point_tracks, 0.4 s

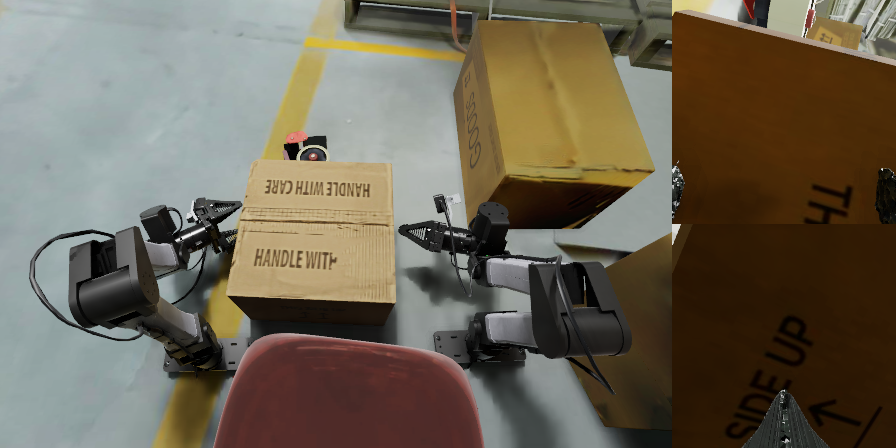R 159 15 828, -94 -19 28, 28 1 96, 0. L -237 -14 884, 82 -41 40, 3 -67 -75, 94. Camera 881, -1 -46 -89
0: (457.9, 240.6, 0.794)
1: (404.0, 230.3, 0.818)
2: (404.9, 230.3, 0.837)
10: (193.2, 239.3, 0.836)
11: (236.3, 202.2, 0.841)
12: (244.3, 233.3, 0.926)

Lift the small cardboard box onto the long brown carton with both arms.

0: (457.0, 241.6, 0.792)
1: (402.7, 232.8, 0.811)
2: (403.3, 232.5, 0.831)
10: (193.6, 240.2, 0.835)
11: (236.9, 203.8, 0.835)
12: (245.6, 234.4, 0.922)
